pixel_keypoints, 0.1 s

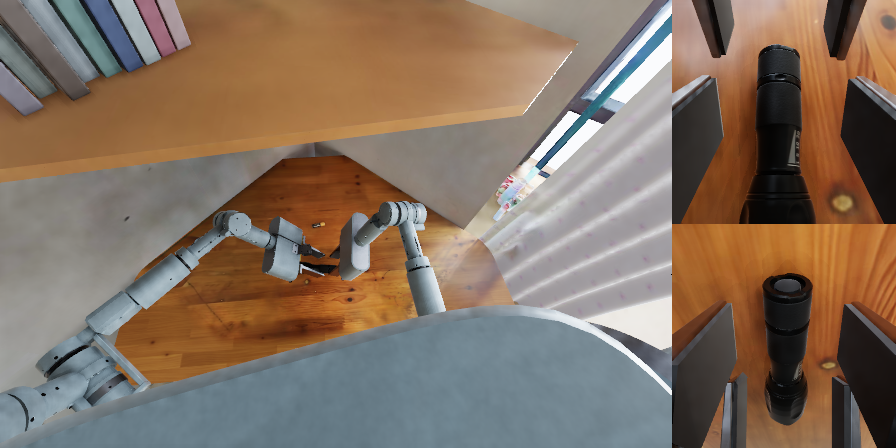R -3 120 861, -37 46 81, -4 86 -51, 48. L -52 121 862, 67 41 63, -3 85 -52, 54. Base. Head -15 60. Camera 856, 3 -51 -86

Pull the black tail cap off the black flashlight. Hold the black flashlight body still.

R515539510500548507499576512 L453541517483577519484547513 E500500
